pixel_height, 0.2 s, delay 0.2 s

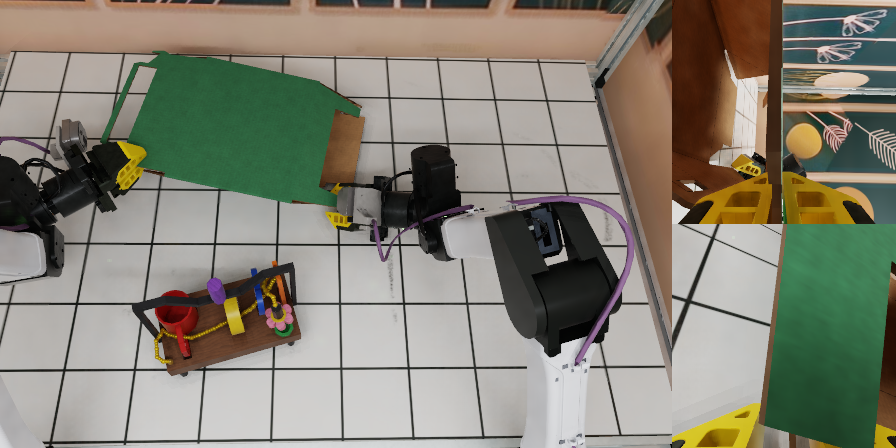R 36 826 438, -90 35 24, 4 -48 87, 20. L -257 733 464, 80 1 60, 0 -100 2, 3. Camera 859, 4 90 44, 100 -5 0

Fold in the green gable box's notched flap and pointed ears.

R333204033501501500499 L138156126500500500497
